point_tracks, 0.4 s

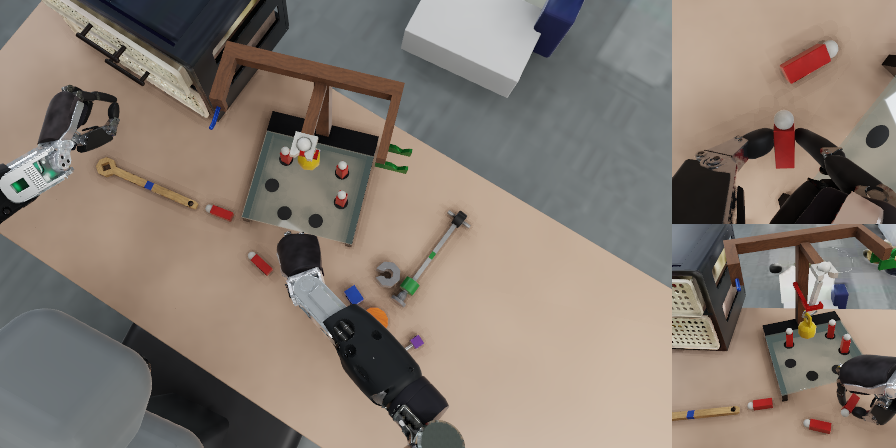R -76 73 1069, -8 1 100, -34 -94 -1, 15, tips 23 30 158, 9 54 148, -2 34 79, -16 33 80, -26 24 71. L -384 -213 1072, 45 -53 72, -27 -85 -45, 0, tips -24 40 154, -10 48 144, 2 34 81, 17 32 80, 27 23 72. Camera 1097, 1 -23 -97
0: (292.8, 270.1, 0.950)
1: (295.8, 275.1, 1.070)
2: (289.1, 256.3, 1.069)
3: (0.023, 0.030, 0.158)
4: (0.009, 0.054, 0.148)
5: (-0.002, 0.034, 0.079)
6: (-0.016, 0.033, 0.080)
7: (-0.026, 0.024, 0.071)
10: (63.5, 131.1, 0.986)
11: (114.1, 97.0, 1.067)
12: (119.2, 108.0, 1.077)
13: (-0.024, 0.040, 0.154)
14: (-0.010, 0.048, 0.144)
15: (0.002, 0.034, 0.081)
16: (0.017, 0.032, 0.080)
17: (0.027, 0.023, 0.072)

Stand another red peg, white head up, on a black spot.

0: (314.0, 274.1, 0.951)
1: (297.8, 261.1, 1.066)
2: (298.2, 249.9, 1.063)
10: (63.7, 131.1, 0.986)
11: (114.2, 97.1, 1.068)
12: (119.1, 107.8, 1.077)
13: (-0.024, 0.039, 0.155)
